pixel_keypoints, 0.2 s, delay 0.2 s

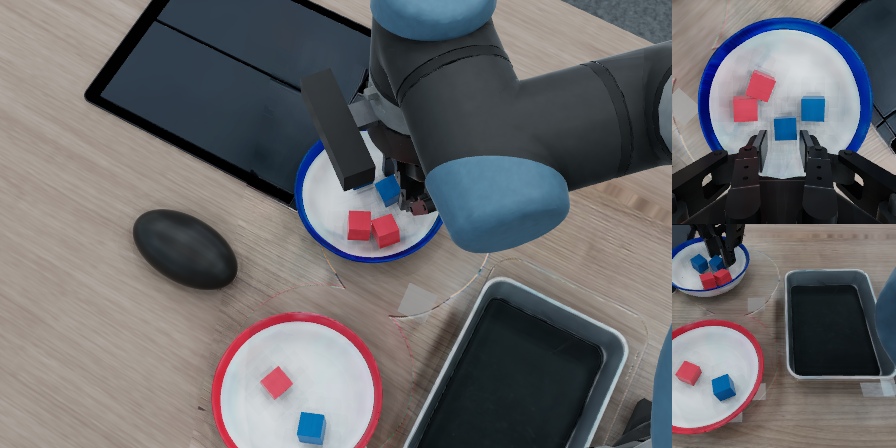R 62 -41 803, 0 37 93, -37 -86 35, 30. Camera 765, 0 -38 -93

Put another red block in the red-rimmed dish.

R574323466573458470554388471
